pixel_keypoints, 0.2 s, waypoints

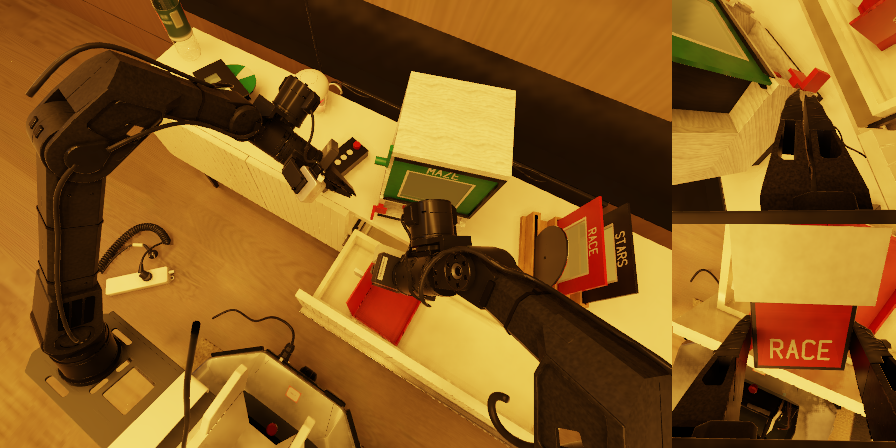R 100 100 578, -20 19 96, 93 33 13, 56. L 24 -61 578, 78 50 36, -62 65 44, 0. Camera 919, 0 -38 -92

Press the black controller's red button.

R579604530550596536567605519 L460386510510443523516430526
